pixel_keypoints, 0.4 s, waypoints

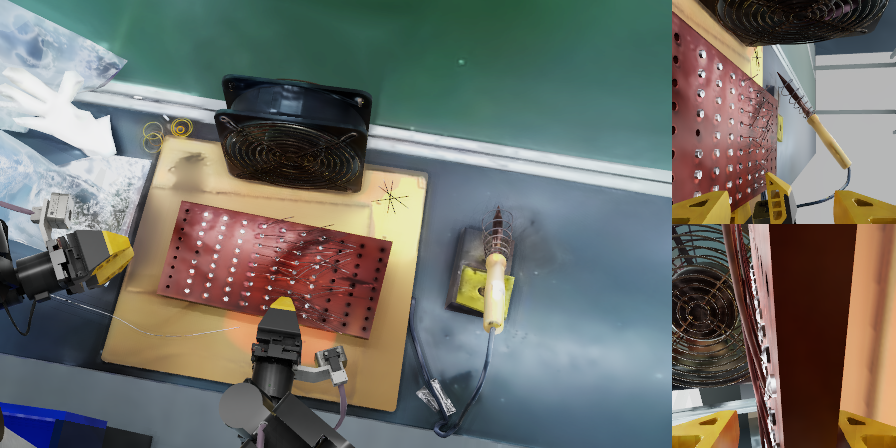R -73 124 1069, 14 -87 47, -5 47 88, 33. L -293 34 1019, 91 -31 26, 16 -31 -94, 39. Camera 1102, 0 -32 -95

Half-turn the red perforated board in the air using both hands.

R437751508452621511453641507 L199580500286526498290546502
